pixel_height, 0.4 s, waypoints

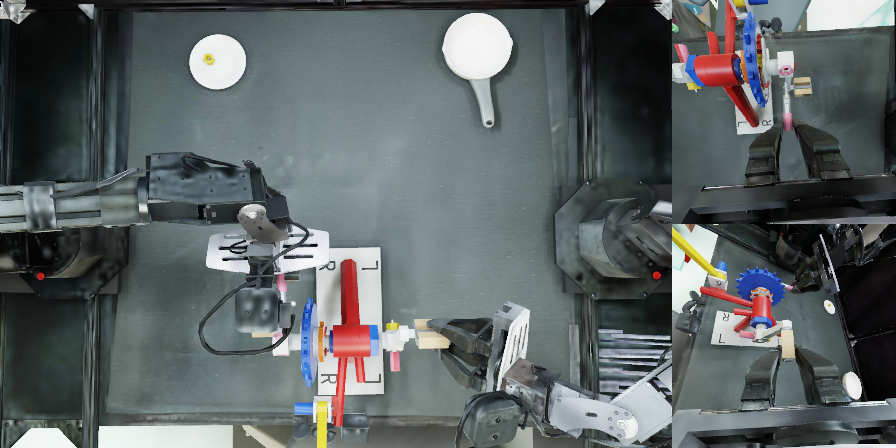R 121 612 -105, -76 58 29, 1 -43 90, 16. L -86 677 -38, 2 88 -47, -100 1 -3, 13. Camera 832, -1 100 6, 100 1 0

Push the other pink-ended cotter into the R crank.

R435349223499498501499 L282278155500500500487
